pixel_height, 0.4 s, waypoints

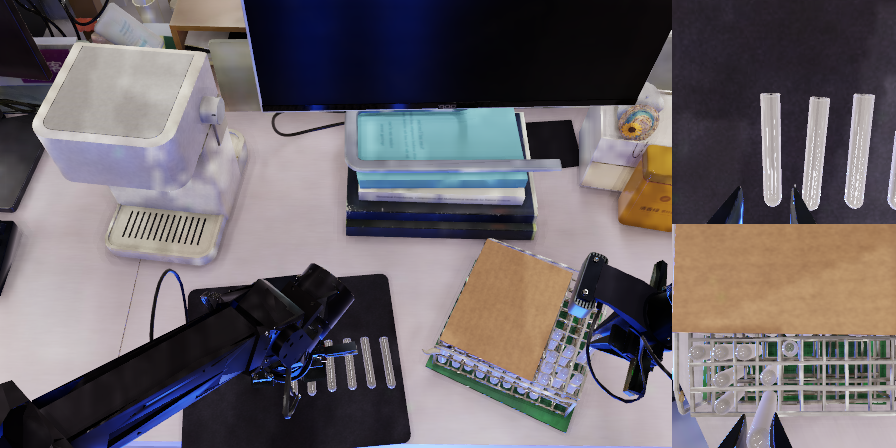R 287 736 308, -41 89 18, 44 2 90, 10. L -90 813 308, -5 97 23, 99 2 12, 21. Camera 866, -3 84 55, 100 4 0

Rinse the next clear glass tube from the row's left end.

R600340126499500500494 L290366048500500500499
